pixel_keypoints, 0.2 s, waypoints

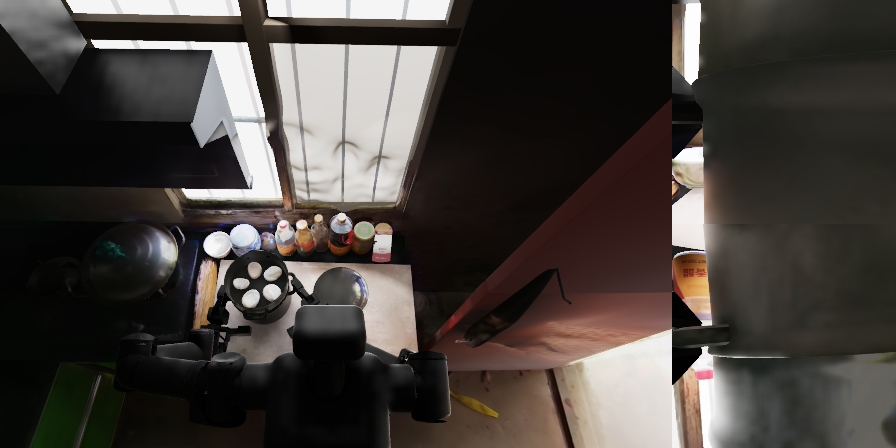R -152 223 1399, -60 -72 36, 8 -50 -86, 13. L -416 246 1386, 7 -87 49, 1 49 87, 13. Camera 1470, 1 -49 -87

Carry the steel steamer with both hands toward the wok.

R478626501460592507460585495 L382646500391603506388595493
